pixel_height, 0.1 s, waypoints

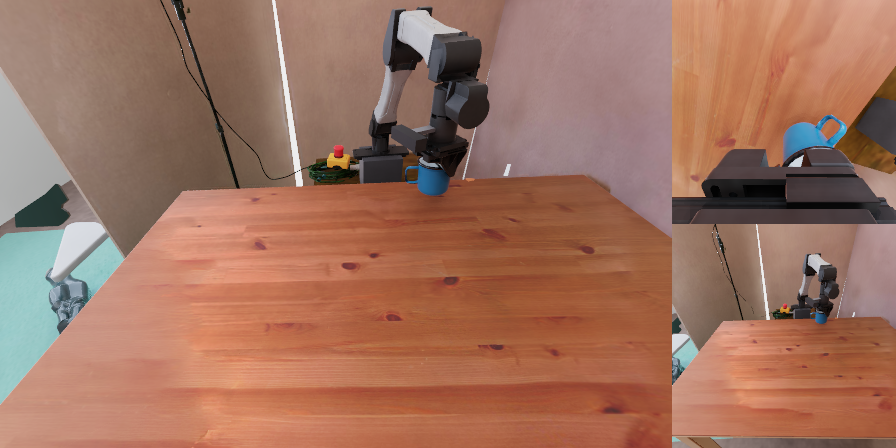R 256 318 621, 1 100 3, -37 -2 93, 11. Camera 419, -4 59 80, 100 6 0

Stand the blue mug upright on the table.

R449167113497500500489
